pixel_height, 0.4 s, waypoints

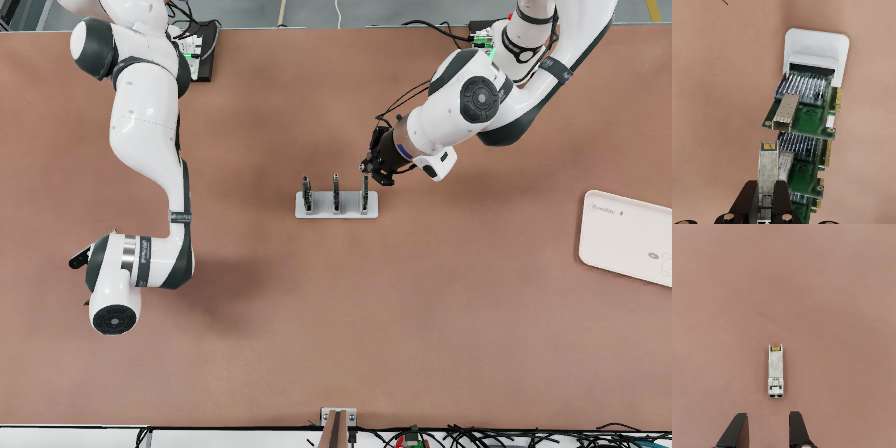R -569 971 265, -45 70 55, 77 0 64, 28. L 55 810 421, -41 90 16, 7 20 -98, 13. Camera 1042, -2 94 33, 100 2 0

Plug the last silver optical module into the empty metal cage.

R119254071500500500501 L369168233500500501487
